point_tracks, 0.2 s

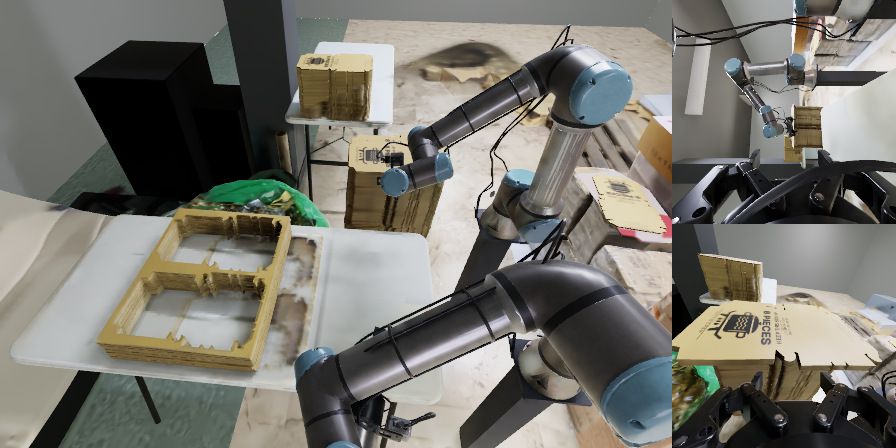R 227 -155 1238, 23 -14 96, 97 2 -23, 87. L 88 238 724, 29 -68 67, 0 70 71, 87. Camera 948, 0 -70 -71
0: (398.0, 180.9, 1.123)
1: (384.9, 180.3, 1.251)
2: (415.7, 180.1, 1.226)
10: (365.0, 398.0, 0.644)
11: (376.5, 350.7, 0.762)
12: (380.8, 326.3, 0.686)

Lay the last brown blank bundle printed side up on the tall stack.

0: (401.6, 179.2, 1.124)
1: (385.7, 177.6, 1.249)
2: (416.2, 181.5, 1.234)
10: (364.9, 398.2, 0.644)
11: (376.5, 350.9, 0.763)
12: (380.8, 326.4, 0.686)
